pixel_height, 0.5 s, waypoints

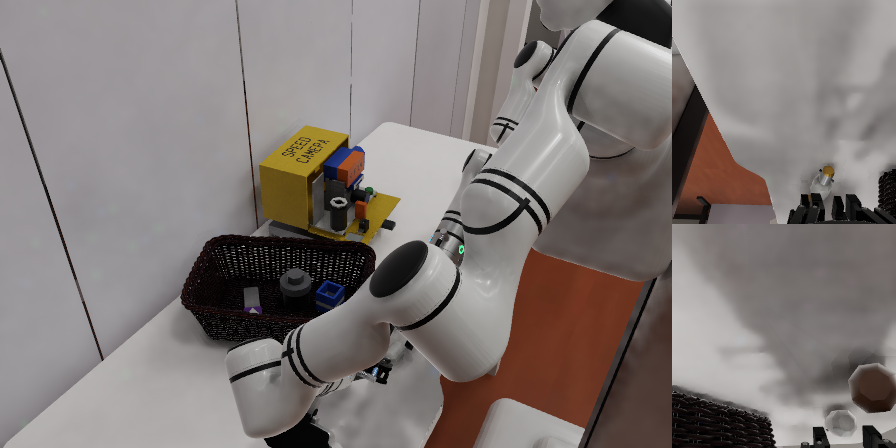R 103 699 672, -49 53 -69, 82 0 -58, 35. L 56 675 597, 40 65 65, -85 0 53, 25. Camera 731, 0 58 81, 100 0 0

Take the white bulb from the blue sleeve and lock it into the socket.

R396346019500501500501 L374361056500500500501
